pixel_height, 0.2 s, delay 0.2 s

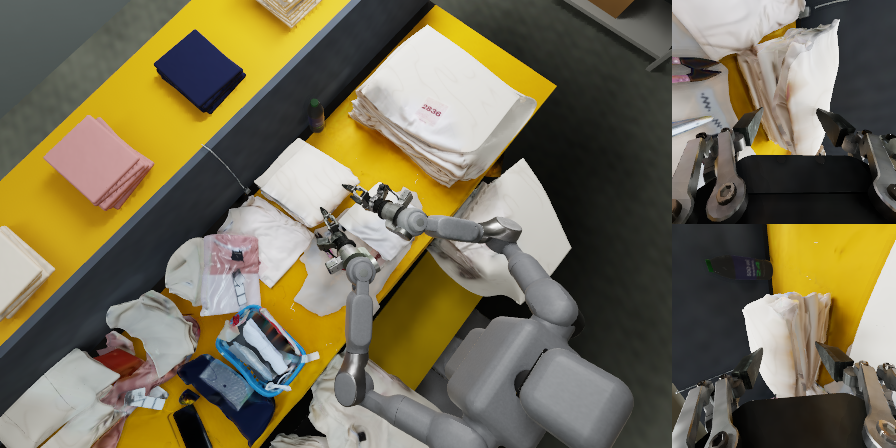R 42 1298 394, -69 52 51, 42 86 -30, 77. L -44 1311 306, -42 52 74, -25 -85 46, 76. Camera 1428, 0 98 20, 100 0 0

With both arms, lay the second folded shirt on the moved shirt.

R347192135518492528477 L324214125530511513478
